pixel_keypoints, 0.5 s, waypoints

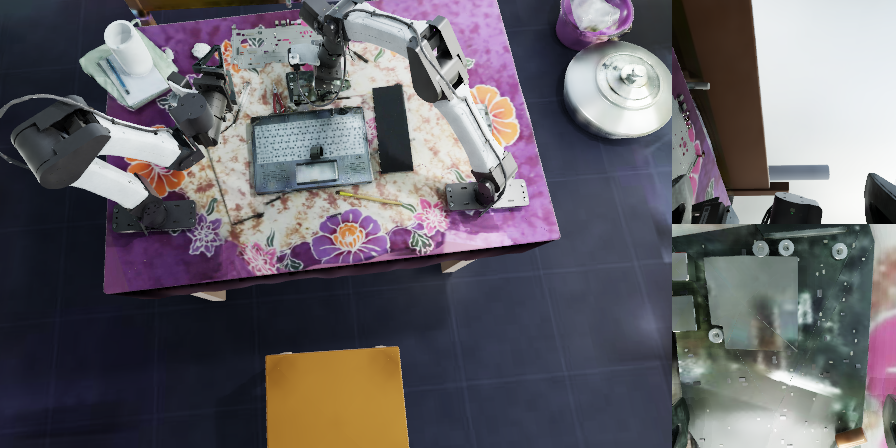R -44 -390 1106, -29 26 92, -8 -97 25, 97. L -258 -360 923, 11 -96 28, 1 -28 -96, 84. Camera 987, 0 -26 -96

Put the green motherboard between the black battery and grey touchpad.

R497247505486320503484261507 L376332500380237496392284503
